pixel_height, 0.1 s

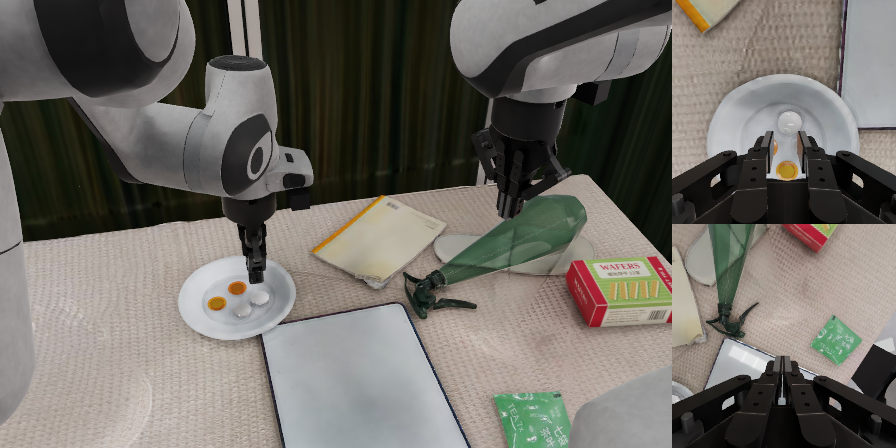R 210 463 619, 2 100 -1, 62 -2 -78, 1. L -123 655 717, -2 100 0, 23 0 -97, 23. Camera 726, 0 62 78, 100 0 0

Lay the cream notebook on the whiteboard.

R496194237499472497499 L264262071499488501478
